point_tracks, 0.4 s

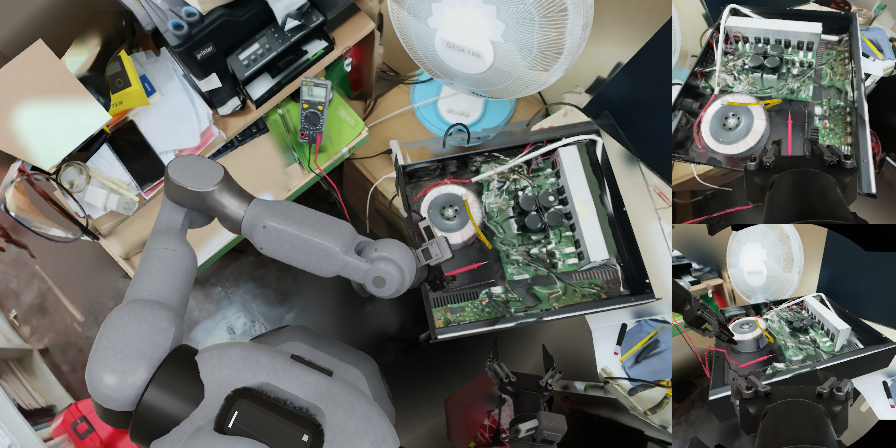R 356 230 1081, 15 -64 76, 99 15 -7, 90. L 238 93 1162, 54 8 84, 33 90 -29, 38. Camera 1255, 0 -24 -97
0: (526.2, 396.5, 0.991)
1: (491.1, 338.0, 1.085)
2: (548.3, 347.3, 1.077)
10: (427.4, 268.0, 1.061)
11: (455.7, 281.4, 1.153)
12: (445.0, 255.9, 1.170)

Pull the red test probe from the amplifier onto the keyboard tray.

10: (440.1, 269.5, 1.120)
11: (460.9, 279.2, 1.220)
12: (453.5, 259.6, 1.231)
